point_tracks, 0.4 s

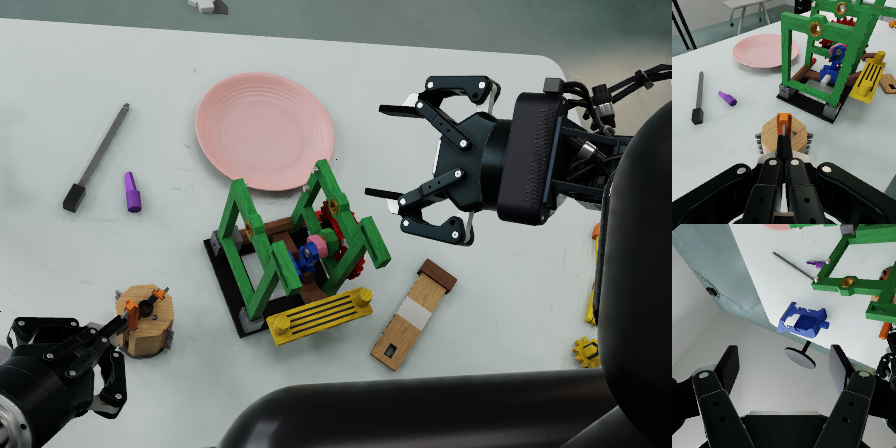R 41 -66 670, -81 -16 57, -18 98 2, 72. L -221 104 734, 32 -36 88, 81 59 -6, 1. Camera 857, 27 -45 -85
0: (504.2, 166.0, 0.602)
1: (389.5, 101.5, 0.669)
2: (371.7, 201.4, 0.671)
10: (31.4, 396.5, 0.629)
11: (122.4, 335.2, 0.733)
12: (105.3, 322.3, 0.734)

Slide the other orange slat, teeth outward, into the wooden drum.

0: (503.9, 166.1, 0.602)
1: (389.3, 101.3, 0.669)
2: (371.4, 201.5, 0.671)
10: (33.4, 399.2, 0.635)
11: (122.9, 337.4, 0.740)
12: (107.1, 325.6, 0.741)
